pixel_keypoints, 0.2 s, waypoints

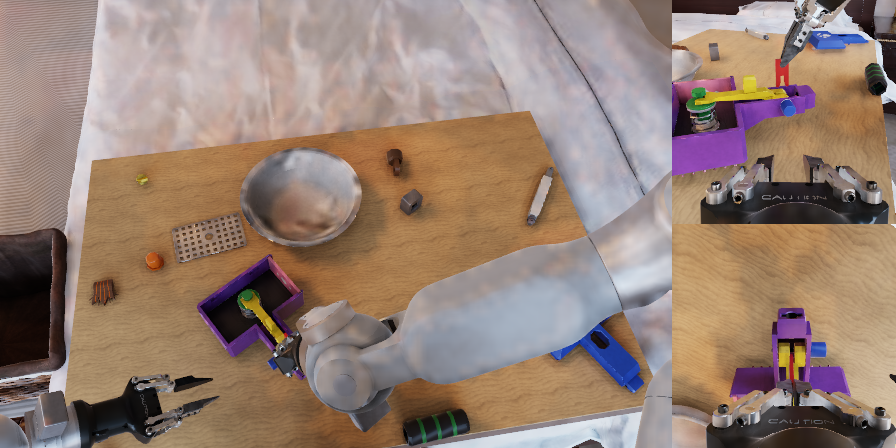R -71 177 817, -30 13 94, -79 52 -32, 3. L -196 256 825, 81 -8 59, 43 77 -48, 29. Camera 977, 0 -53 -85

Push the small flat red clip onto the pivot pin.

R474685500459668499448679501 L294782500380772499369725501
